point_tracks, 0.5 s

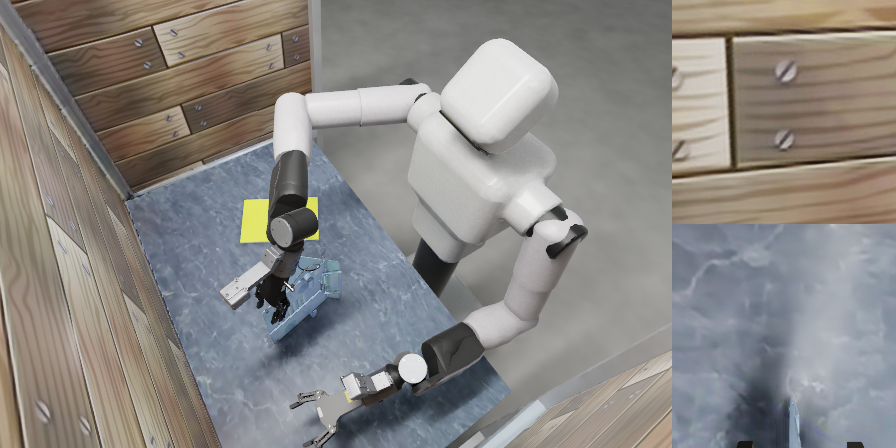R -157 200 915, -28 75 59, -69 -59 42, 44. L -71 425 845, -89 46 2, -39 -78 50, 70. Camera 1075, 0 -56 -83
0: (278.3, 275.4, 0.844)
1: (276.7, 320.3, 0.901)
2: (259.5, 301.3, 0.928)
10: (352.8, 398.3, 0.843)
11: (295.5, 402.4, 0.868)
12: (310.2, 445.9, 0.822)

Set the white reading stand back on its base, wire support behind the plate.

0: (277.9, 276.0, 0.845)
1: (276.2, 320.0, 0.904)
2: (260.3, 302.8, 0.929)
